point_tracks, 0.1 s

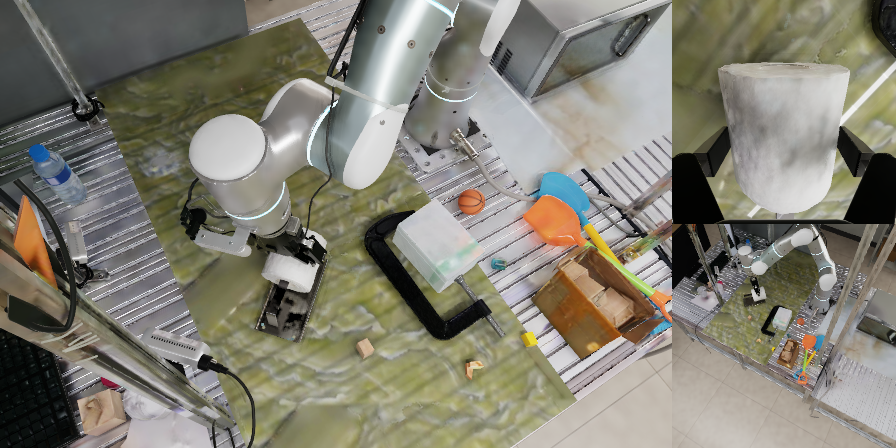R -88 66 987, 11 38 92, 95 25 -21, 93. Camera 1003, 5 -45 -89
0: (279.9, 235.1, 0.877)
1: (266.9, 249.6, 0.999)
2: (318.7, 264.1, 0.975)

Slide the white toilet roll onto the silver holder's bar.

0: (280.4, 235.4, 0.880)
1: (267.5, 249.7, 1.002)
2: (319.2, 264.2, 0.978)
